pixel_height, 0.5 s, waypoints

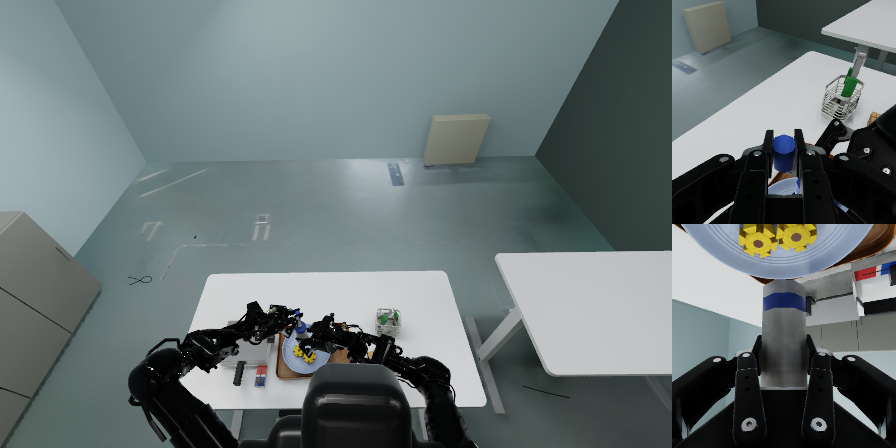R -146 1076 464, -73 55 40, -48 -1 -88, 41. L -152 976 499, 72 43 55, 61 0 -79, 20. Camera 1239, -1 72 69, 100 2 0

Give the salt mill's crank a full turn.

R302335164500500500479 L292319262500501500491
